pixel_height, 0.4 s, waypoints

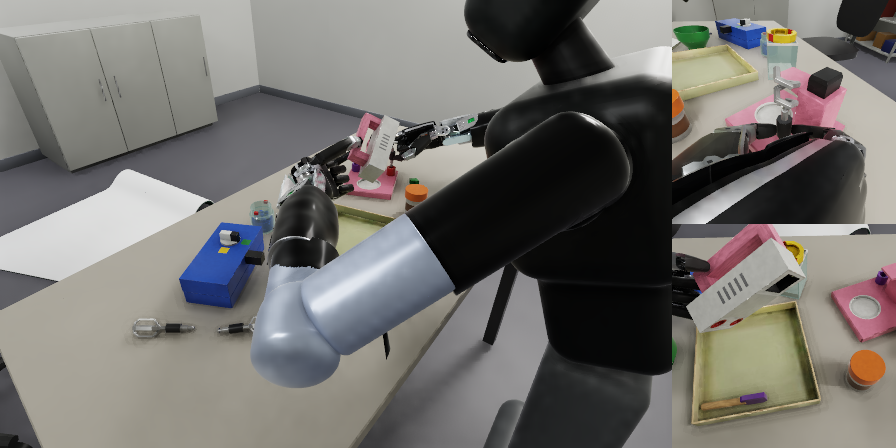R 141 429 938, -83 30 -47, -50 -5 86, 13, tips 1 32 140, -8 65 130, -10 40 76, -28 43 76, -45 48 72. L 32 285 653, 71 -21 68, -32 76 57, 21, tips -21 23 139, -11 61 126, 0 49 79, 16 48 69, 34 54 70. Camera 496, 0 56 83, 100 0 0

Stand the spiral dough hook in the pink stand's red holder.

R392159059500500500487t500500500r500500500 L355149211500500500479t500500500i500500500
